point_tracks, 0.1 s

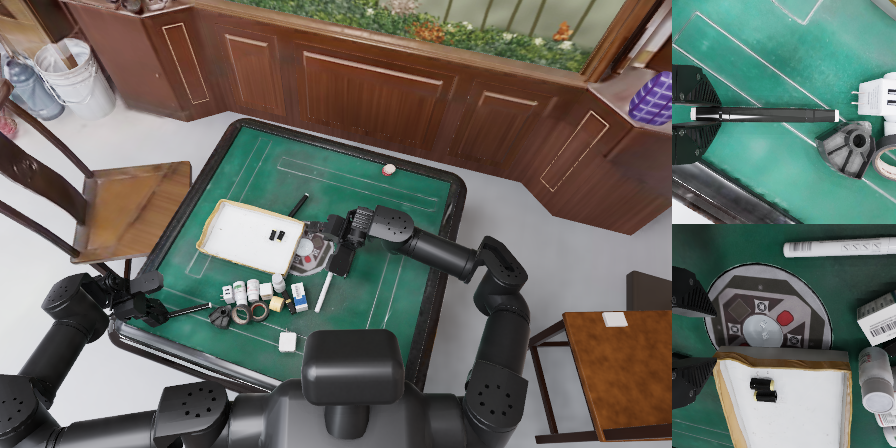R -49 27 1244, -40 8 91, -85 -41 -33, 39. L -497 263 1180, 19 44 88, 27 84 -48, 15. Camera 1207, 1 -49 -87
0: (335.8, 230.3, 1.134)
1: (328.3, 236.9, 1.254)
2: (311.3, 228.9, 1.234)
10: (136.2, 305.0, 1.075)
11: (162.6, 321.9, 1.172)
12: (161.7, 310.3, 1.189)

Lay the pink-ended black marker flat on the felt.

0: (334.3, 230.2, 1.133)
1: (325.5, 235.9, 1.252)
2: (308.7, 227.6, 1.230)
10: (134.5, 303.1, 1.066)
11: (161.0, 317.6, 1.167)
12: (160.5, 310.9, 1.176)
